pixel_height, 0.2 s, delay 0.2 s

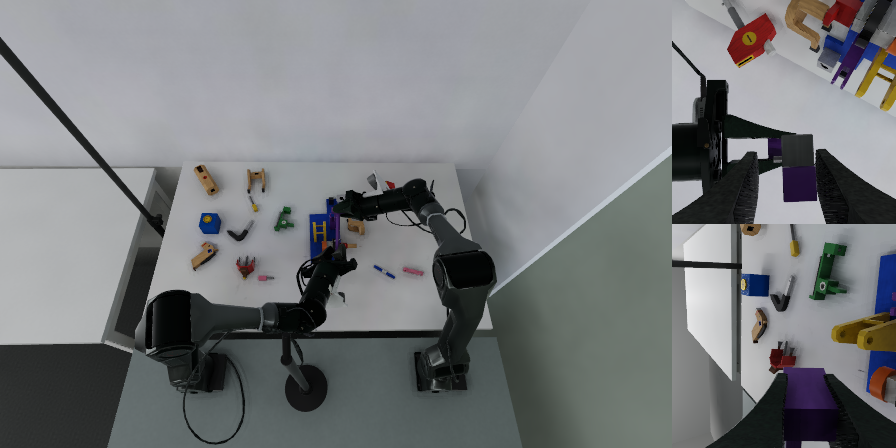R 23 797 499, -84 52 13, 53 85 4, 23. L 11 792 379, 28 36 89, -85 53 5, 35. Camera 980, 1 87 50, 100 -1 0

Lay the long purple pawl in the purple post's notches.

R340211183500500500477 L337251184500500500499
